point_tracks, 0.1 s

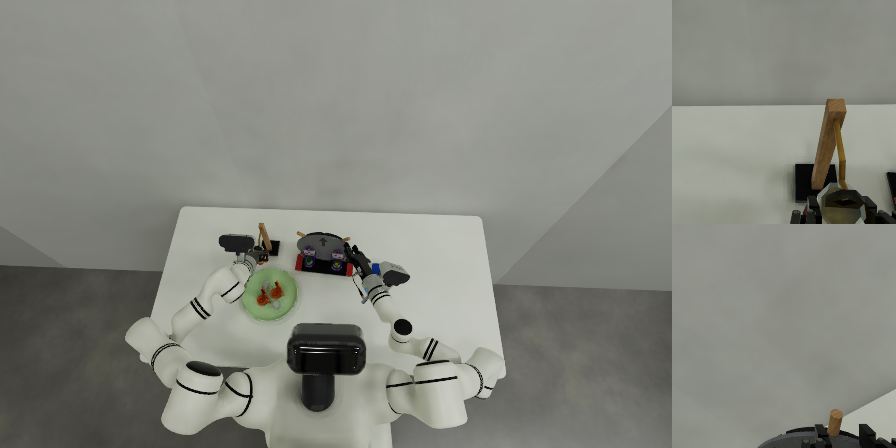R 49 77 1218, -38 -65 66, 72 24 65, 30. L -258 93 1286, 4 -20 98, 100 4 -3, 37. Camera 1330, -1 -49 -87
0: (368.0, 277.0, 1.139)
1: (346.0, 246.9, 1.202)
2: (357.0, 250.1, 1.234)
10: (248.5, 262.8, 1.169)
11: (266.5, 252.4, 1.285)
12: (249.5, 251.6, 1.287)

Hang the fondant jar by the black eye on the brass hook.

0: (367.9, 277.0, 1.139)
1: (345.9, 246.9, 1.202)
2: (356.9, 250.1, 1.234)
10: (249.4, 261.4, 1.173)
11: (266.7, 251.1, 1.290)
12: (251.0, 250.4, 1.291)
